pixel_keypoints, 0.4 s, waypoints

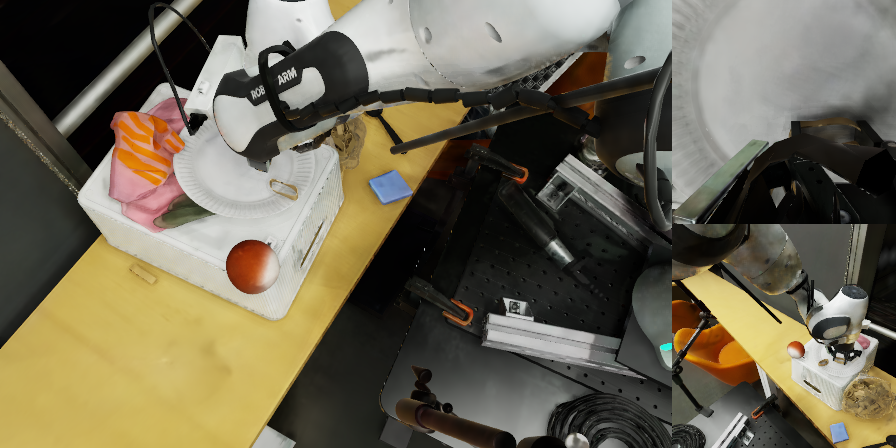R -113 -114 884, -19 42 89, 23 -86 46, 43. Camera 945, 0 -41 -91

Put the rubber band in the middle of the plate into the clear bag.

R437329500426414504435378496
